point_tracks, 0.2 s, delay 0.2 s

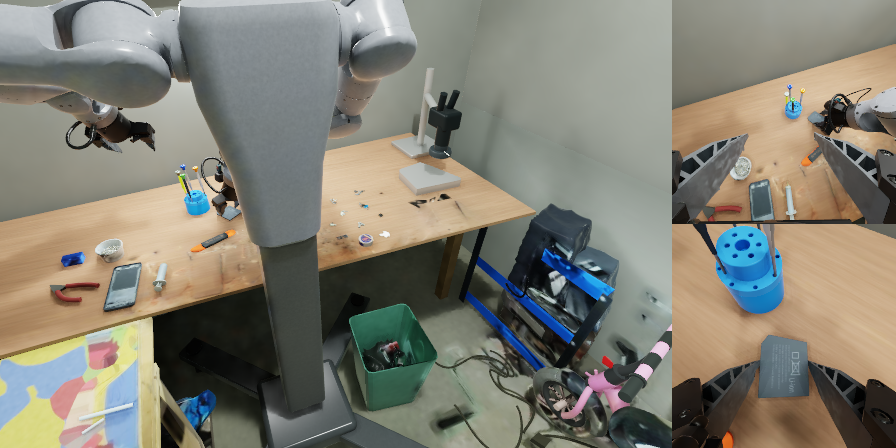R -353 -46 1210, -34 58 74, 57 -50 65, 58. L -508 -185 939, -3 32 95, 100 -6 5, 83. Camera 707, -1 -80 -60
0: (233.5, 186.1, 1.121)
1: (219.4, 215.7, 1.185)
2: (237.5, 204.4, 1.235)
10: (110.5, 124.2, 0.825)
11: (157.2, 150.3, 0.941)
12: (116.0, 152.6, 0.936)

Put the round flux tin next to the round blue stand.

0: (233.5, 186.6, 1.121)
1: (217.9, 217.2, 1.181)
2: (239.0, 204.0, 1.239)
